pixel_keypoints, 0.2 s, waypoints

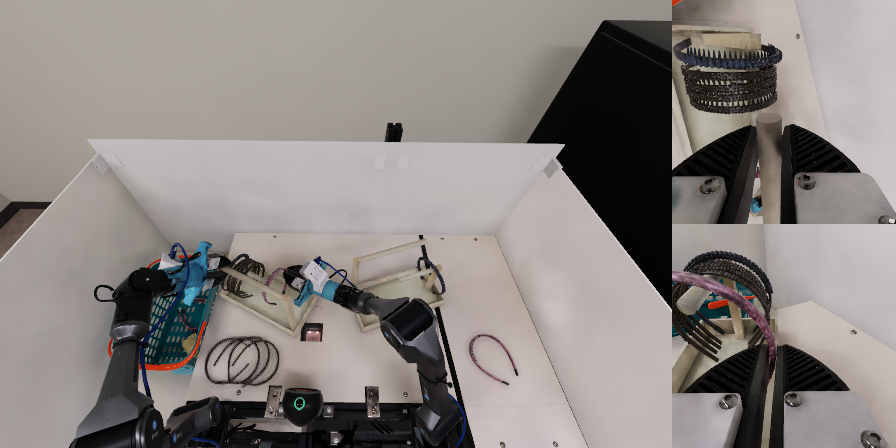R -156 162 910, -85 -23 47, 48 -69 54, 5. L -315 125 776, 31 -3 95, 32 -94 -13, 17. Camera 923, 1 -64 -77

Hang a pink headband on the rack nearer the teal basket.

R481593508449577504452572498 L354579500390561501388571499
